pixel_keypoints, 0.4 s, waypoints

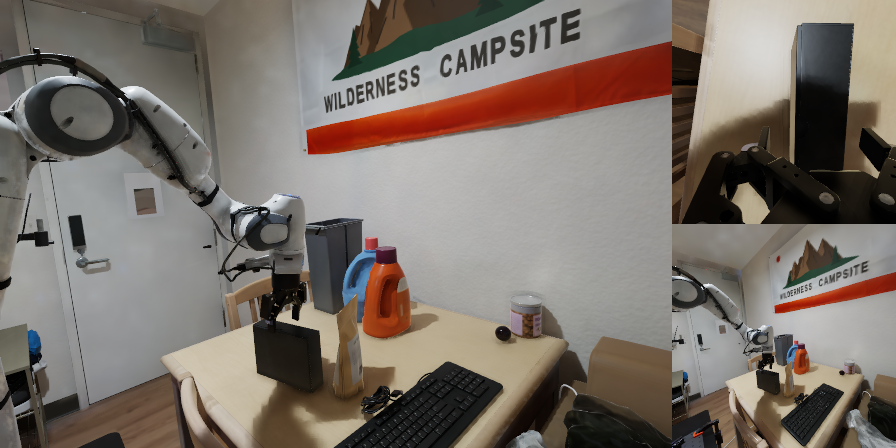R -137 268 900, -7 98 19, 56 -12 82, 87. Camera 520, -7 -99 -12

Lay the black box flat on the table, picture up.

R451603510436679512464655510
